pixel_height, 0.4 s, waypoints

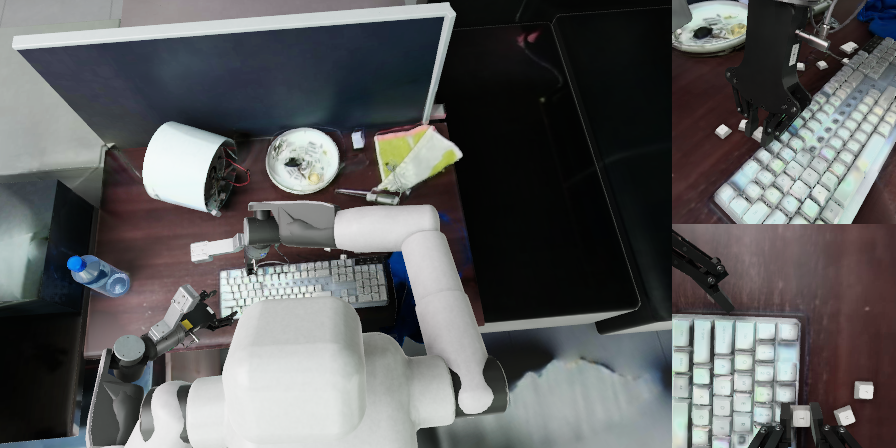R -245 1137 315, -29 96 -2, -12 -1 99, 15. L -304 1139 213, 53 65 54, 72 0 -70, 70. Camera 1188, -2 94 35, 100 2 0

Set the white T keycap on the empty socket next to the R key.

R256276051498501501495 L222304049500500500500
